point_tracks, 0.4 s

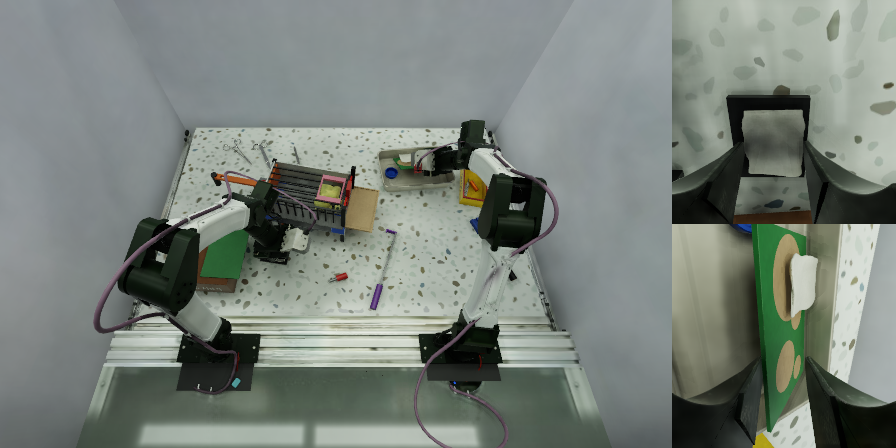R 306 -203 1025, -52 -11 85, -8 -98 -18, 34. L -178 81 914, 34 49 80, -15 87 -47, 46. Camera 860, 0 -49 -87
0: (460.1, 159.7, 0.923)
1: (429.2, 170.4, 1.029)
2: (428.7, 153.8, 1.020)
10: (252.6, 232.5, 0.818)
11: (272.5, 262.2, 0.898)
12: (278.0, 241.7, 0.929)

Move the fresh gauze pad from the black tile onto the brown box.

0: (458.9, 166.0, 0.938)
1: (429.5, 181.3, 1.042)
2: (428.1, 165.0, 1.041)
10: (252.8, 232.1, 0.820)
11: (273.0, 260.1, 0.904)
12: (277.9, 242.4, 0.930)
